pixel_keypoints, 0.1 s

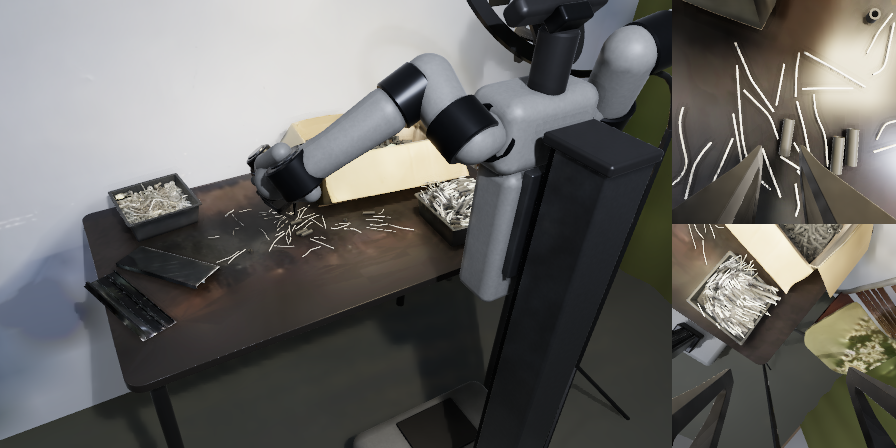R 417 -395 1183, -15 62 77, 36 -69 62, 89. L -119 -29 1377, 33 57 76, 65 45 -62, 27. Camera 814, 0 -81 -58

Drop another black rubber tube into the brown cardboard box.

L437442501462491499449477502
